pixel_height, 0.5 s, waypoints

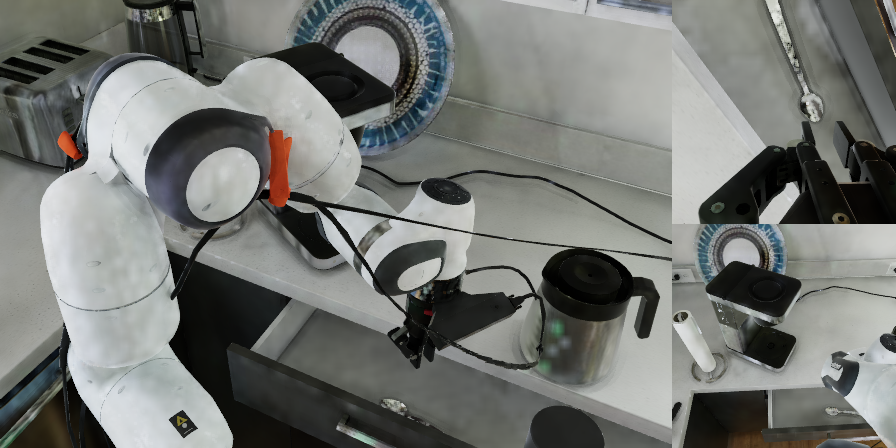R 139 886 754, -1 100 1, -86 -1 -51, 24. Camera 909, 0 63 78, 100 0 0

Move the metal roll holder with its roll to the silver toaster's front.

R379308097498593499501
